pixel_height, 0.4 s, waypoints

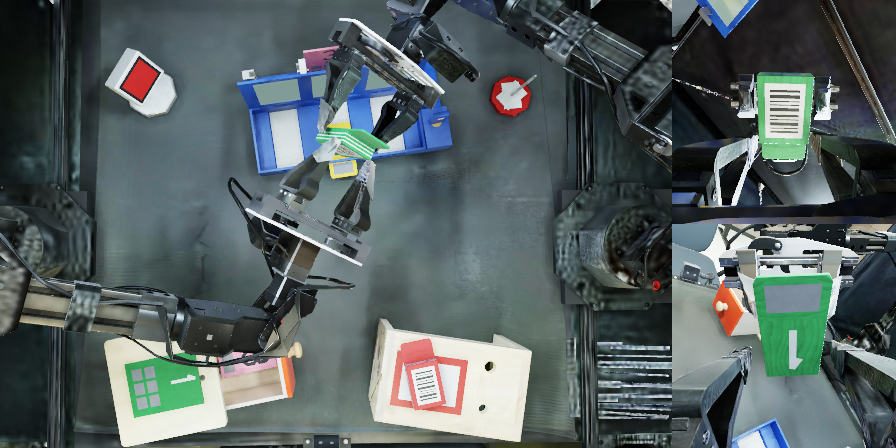R 26 602 131, -49 14 -86, -76 -55 34, 62. L 29 578 102, 42 0 91, -76 -54 35, 43. Camera 853, 2 100 5, 100 -2 0

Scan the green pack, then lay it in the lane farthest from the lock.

R347136252500500500471 L351158275500500500489
